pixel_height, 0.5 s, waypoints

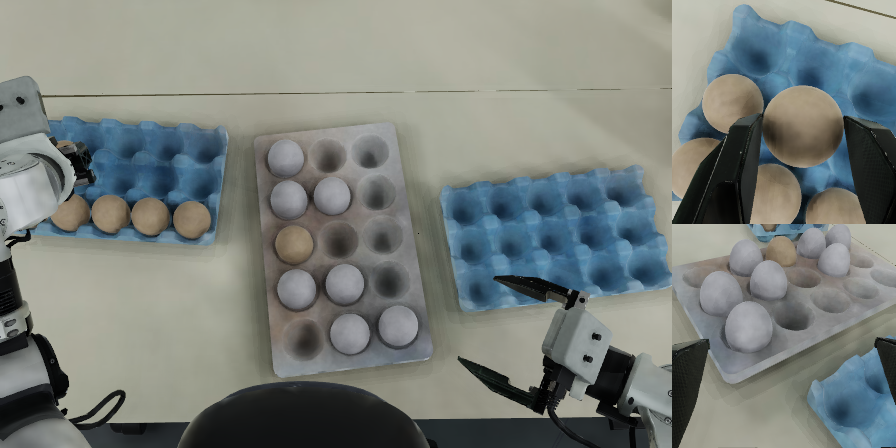R 147 630 132, -84 28 46, 46 -9 88, 82. L -297 641 315, -16 78 61, 96 -1 26, 38. Camera 725, 0 94 35, 100 0 0

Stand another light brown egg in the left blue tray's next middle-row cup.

R488322096500500500500 L072172053500500500488
